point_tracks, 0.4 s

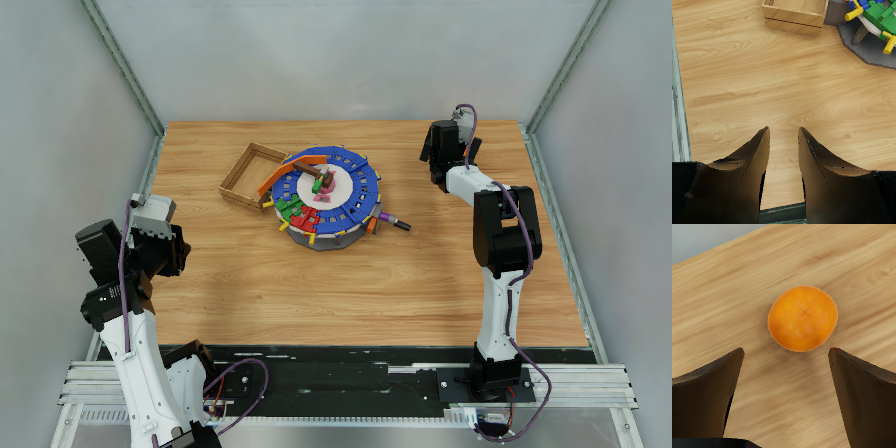R 307 -189 1109, 35 -45 82, 91 35 -20, 81. L -320 46 824, 17 -45 88, 98 19 -9, 26. Camera 941, -2 -50 -86
0: (441.1, 170.5, 1.011)
1: (429.6, 149.9, 1.119)
2: (465.1, 161.6, 1.099)
10: (145.6, 279.5, 0.719)
11: (190.6, 248.4, 0.822)
12: (169.3, 244.0, 0.826)

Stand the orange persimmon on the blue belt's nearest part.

0: (438.8, 166.4, 1.027)
1: (433.9, 147.0, 1.137)
2: (468.9, 163.4, 1.106)
10: (146.2, 279.3, 0.714)
11: (194.1, 249.3, 0.815)
12: (173.0, 244.2, 0.822)
